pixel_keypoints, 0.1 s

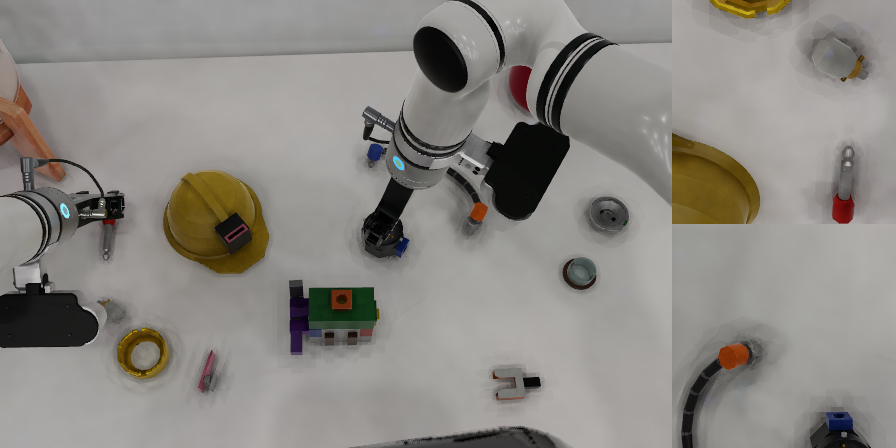R 54 -5 783, -12 36 92, -52 77 -37, 35. L -264 -26 816, 1 -16 99, -100 1 1, 28. Camera 775, 0 -43 -90

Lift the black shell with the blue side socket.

R580428505569467505541530504 L224495506242472505288470505
